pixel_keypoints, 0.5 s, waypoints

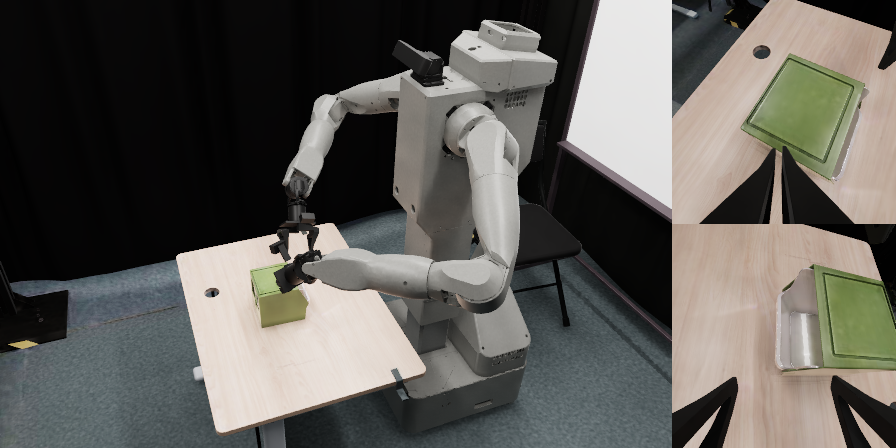R -119 86 1920, 6 98 -21, -92 -3 -39, 79. L -164 169 1738, -51 30 81, 72 -38 59, 6. Camera 1298, 0 -83 -56

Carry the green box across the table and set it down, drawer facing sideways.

R425481496449529494417538498 L479581500457599490453604492
